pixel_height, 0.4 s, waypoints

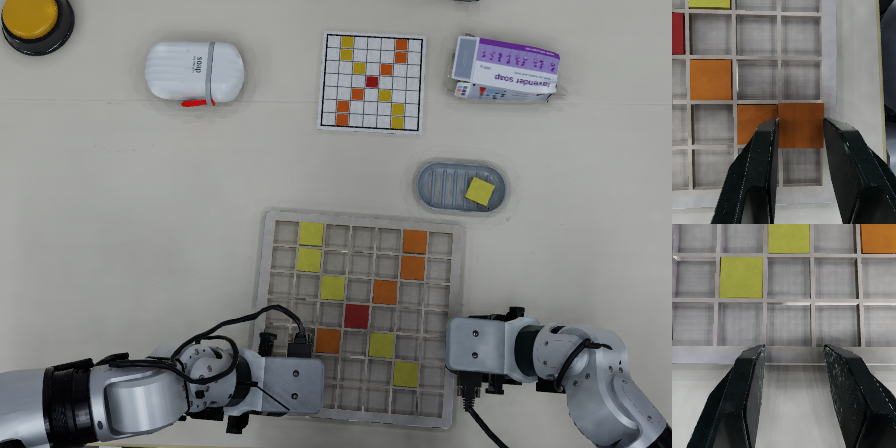R 111 846 20, -60 80 4, 7 0 100, 34. L -62 830 -23, 50 86 -11, -8 -8 -99, 24. Camera 864, -2 98 18, 100 2 0

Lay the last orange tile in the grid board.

R456350014500502498499 L293397026498502500490
